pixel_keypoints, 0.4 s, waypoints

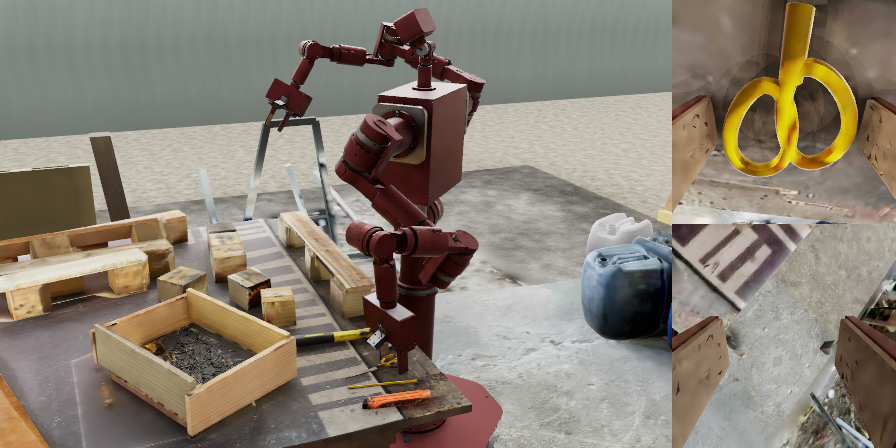R -210 -339 2407, -48 87 9, -81 -48 34, 46. L 127 301 1557, 11 91 40, -51 -29 81, 63. Base. Camera 830, 0 -94 -34

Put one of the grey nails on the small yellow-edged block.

R455306500445358501432347499 L553631500548689499567713502 B500500500
